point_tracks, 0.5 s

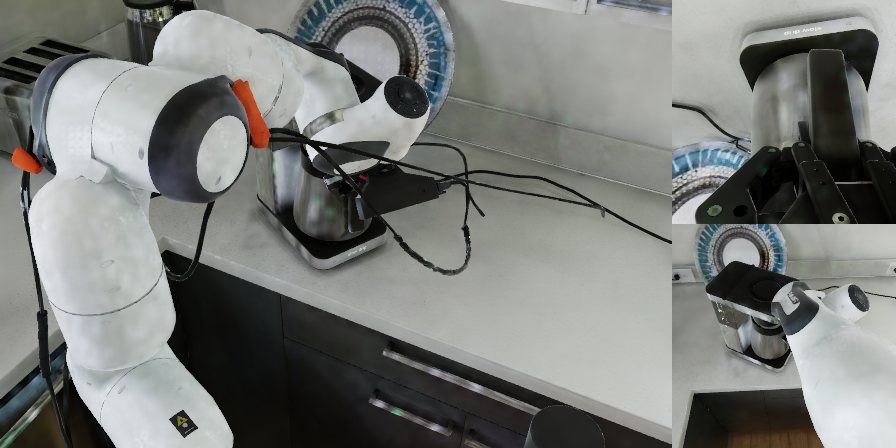R 29 -58 1262, -20 35 92, -92 26 -30, 30. Camera 909, 0 -78 -63
0: (367.5, 164.2, 1.152)
1: (364.1, 188.8, 1.269)
2: (339.3, 195.6, 1.255)

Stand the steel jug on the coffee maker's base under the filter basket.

0: (364.1, 162.4, 1.145)
1: (355.2, 189.2, 1.259)
2: (345.1, 192.0, 1.253)
